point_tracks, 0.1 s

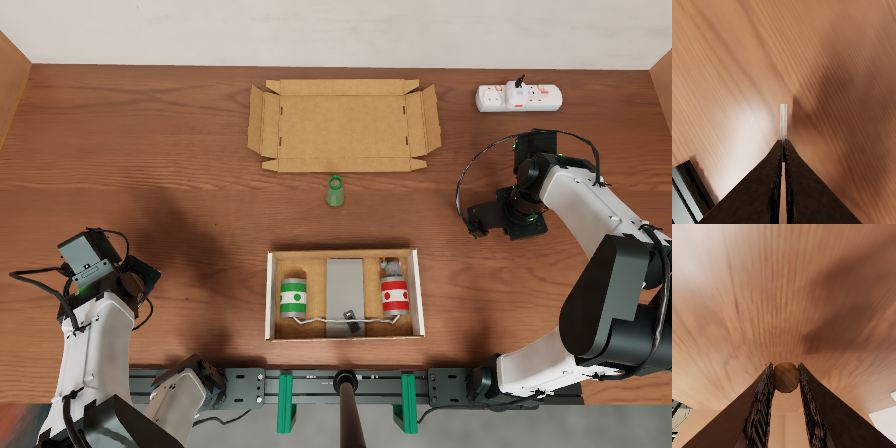R 365 2 777, 23 31 92, -15 -92 35, 26. L -393 121 723, -37 10 92, 51 -81 29, 6. Camera 790, 1 -32 -95
0: (524.4, 204.1, 0.666)
1: (514.4, 235.2, 0.769)
2: (507.3, 214.7, 0.785)
10: (124.3, 290.6, 0.612)
11: (137.9, 280.7, 0.726)
12: (129.2, 292.1, 0.719)

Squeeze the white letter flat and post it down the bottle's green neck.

0: (526.3, 193.3, 0.644)
1: (507.8, 220.8, 0.754)
2: (503.8, 204.4, 0.763)
10: (125.4, 273.1, 0.595)
11: (138.9, 266.0, 0.709)
12: (132.9, 275.4, 0.704)
